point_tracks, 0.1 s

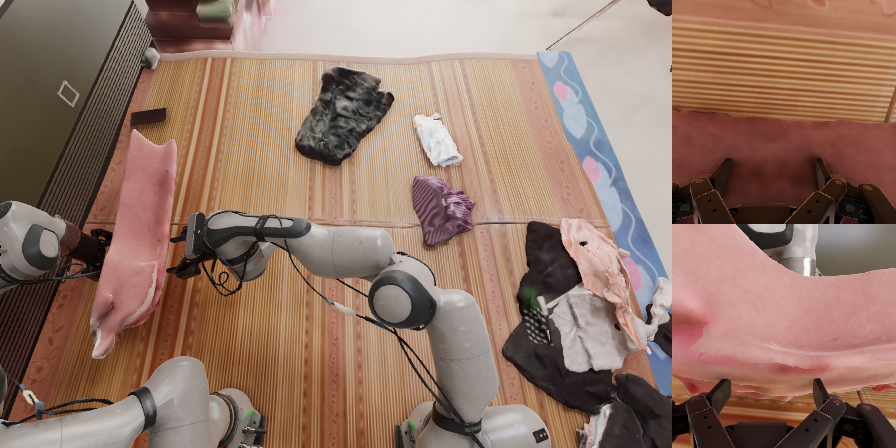R -476 91 982, -95 21 25, -8 -89 44, 89. L -685 119 1082, 21 41 89, -10 -89 44, 89. Camera 1134, 2 -44 -90
0: (204.7, 247.9, 0.952)
1: (166.3, 274.3, 0.958)
2: (171.3, 238.6, 1.006)
10: (85.6, 248.7, 0.976)
11: (121.2, 246.0, 1.106)
12: (115.0, 278.7, 1.059)

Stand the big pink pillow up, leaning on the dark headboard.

0: (198.6, 247.5, 0.939)
1: (160.3, 273.9, 0.948)
2: (165.5, 237.5, 0.994)
10: (84.8, 247.6, 0.971)
11: (122.3, 244.9, 1.100)
12: (115.7, 277.7, 1.052)
